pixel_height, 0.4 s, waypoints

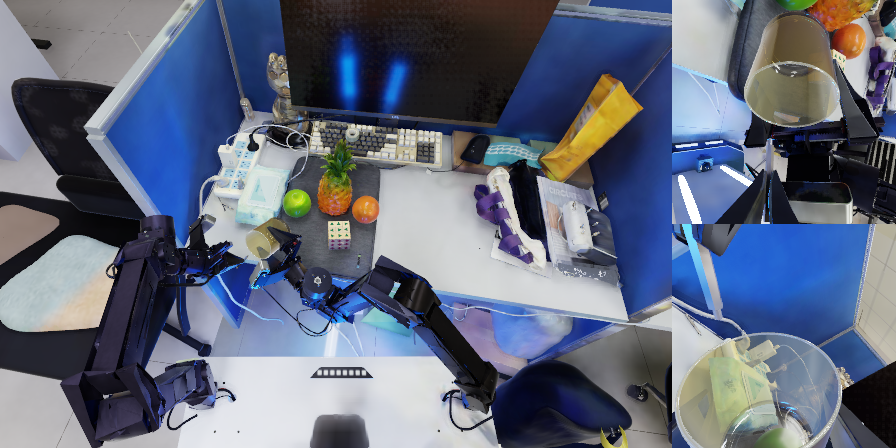R -161 777 451, -68 -17 71, 45 -86 23, 76. L -214 742 375, 65 67 36, 69 -72 10, 5. Camera 902, 1 84 54, 100 -1 0

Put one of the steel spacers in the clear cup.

R267240125500500500459 L244262164500505492495
